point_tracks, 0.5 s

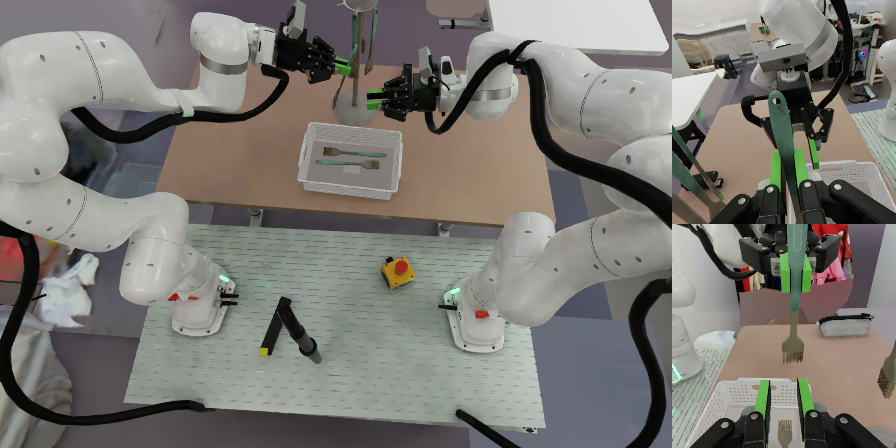R 94 -324 947, -98 1 18, 7 -91 40, 28. L 21 -378 873, 96 15 23, -5 92 -39, 13. Camera 980, 0 -40 -91
0: (418.8, 97.0, 0.925)
1: (371.7, 107.5, 0.937)
2: (372.1, 93.4, 0.956)
10: (295.6, 55.0, 0.846)
11: (344.4, 72.7, 0.866)
12: (344.9, 62.6, 0.879)

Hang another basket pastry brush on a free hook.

0: (404.4, 98.5, 0.912)
1: (365.8, 124.5, 0.977)
2: (366.5, 110.8, 0.996)
10: (254.9, 22.9, 0.825)
11: (303.9, 39.3, 0.879)
12: (302.5, 33.6, 0.887)
